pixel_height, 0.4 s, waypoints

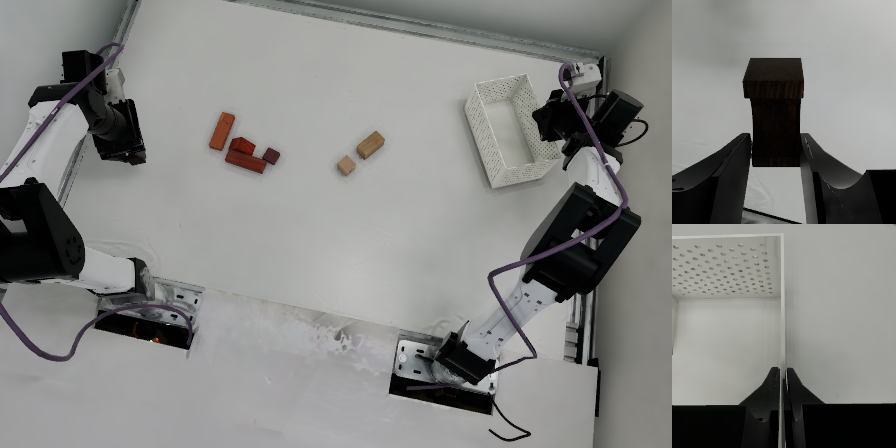R 433 906 493, -20 51 83, 98 3 22, 2. L -409 896 398, -7 97 25, 97 1 26, 29. Camera 998, 0 96 27, 100 0 0

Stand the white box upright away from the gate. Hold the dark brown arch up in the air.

R535112087503498502498 L133152102500500500484
